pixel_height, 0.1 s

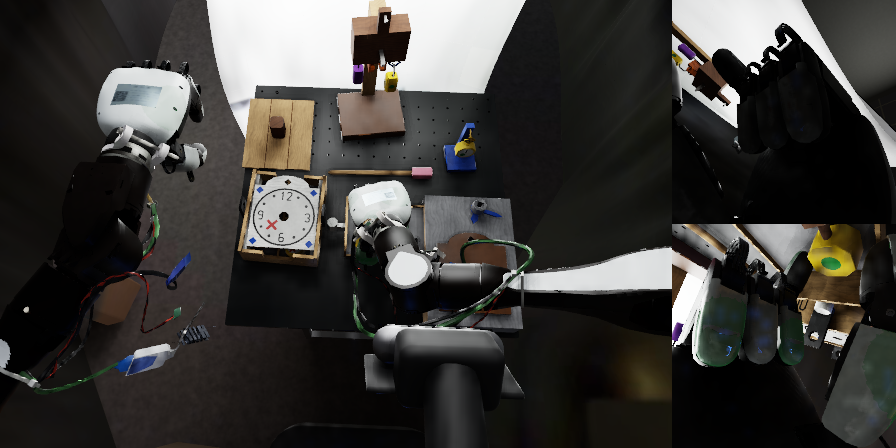R 51 758 264, -50 86 -2, -3 -4 -100, 40, tips 40 104 69, 43 41 78, 23 76 1, 39 72 -12, 53 71 -25. L -191 536 343, 57 75 33, -4 -37 93, 28, tips 33 -99 75, 36 -49 83, 15 -76 10, 30 -76 -4, 44 -76 -15. Camera 784, 0 93 36, 100 0 0

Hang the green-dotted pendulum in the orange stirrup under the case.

R364241024500500500460t500495499i500505499l500500501 L195133247500499500505t500501500i500500500
